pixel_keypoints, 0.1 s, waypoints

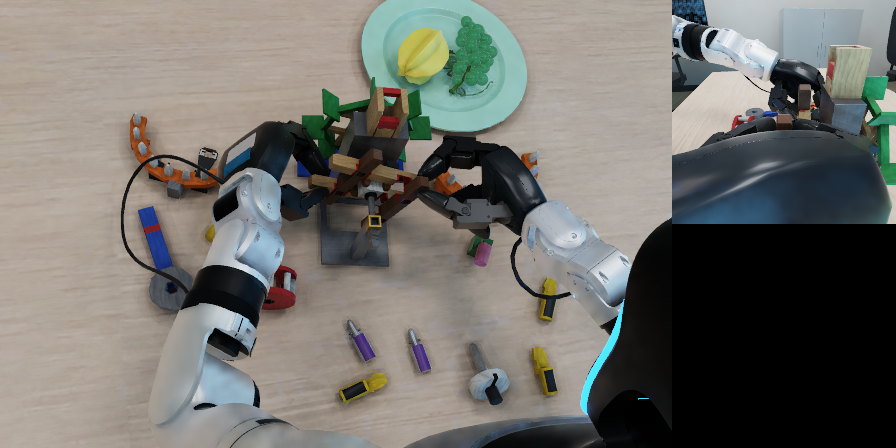R 93 -39 703, -99 0 -12, -5 -91 41, 13, tips -32 76 131, -33 94 124, -59 42 53. L -20 -45 744, 75 25 61, -5 -90 44, 13, tips 23 74 117, 24 95 119, 54 44 49. Camera 728, 19 -41 -89

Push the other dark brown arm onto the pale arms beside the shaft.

R690433505584445511583420504t500500500i500500500 L394389501482429497483452505i500500500
